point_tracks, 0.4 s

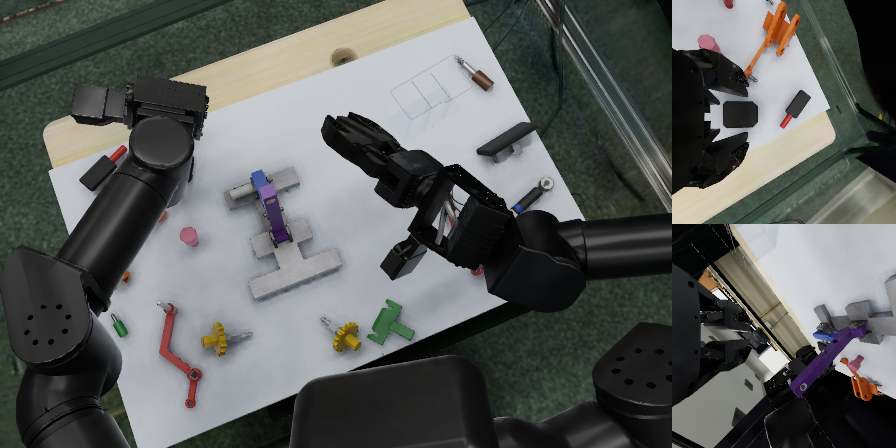R 5 -140 918, -67 -59 45, -65 19 -73, 15. L -285 -100 1084, -27 25 93, 7 -96 28, 67. Camera 1046, 1 -28 -96
0: (400.8, 171.3, 0.864)
1: (347.4, 122.8, 0.930)
2: (331.0, 124.7, 0.905)
10: (165.9, 136.5, 0.973)
11: (167.2, 139.3, 1.096)
12: (159.8, 188.7, 1.072)

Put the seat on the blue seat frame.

0: (400.9, 171.3, 0.864)
1: (347.4, 122.9, 0.930)
2: (331.0, 124.8, 0.904)
10: (165.5, 140.2, 0.985)
11: (166.7, 142.6, 1.109)
12: (159.2, 191.6, 1.084)
